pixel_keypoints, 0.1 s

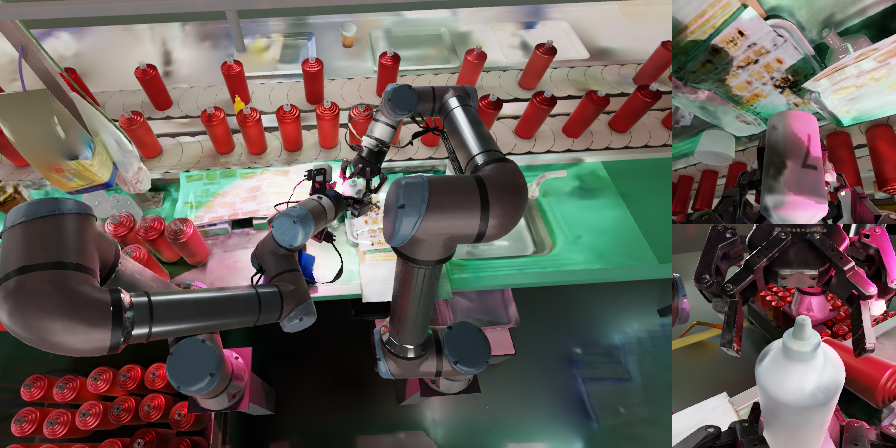R 48 -75 1034, -39 90 18, -87 -43 26, 53. L 38 -88 981, 42 -32 85, -86 -43 27, 88. Camera 1072, -1 -52 -86

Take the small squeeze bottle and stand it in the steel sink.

R534402500522465505512457495 L493472492497441491530465493
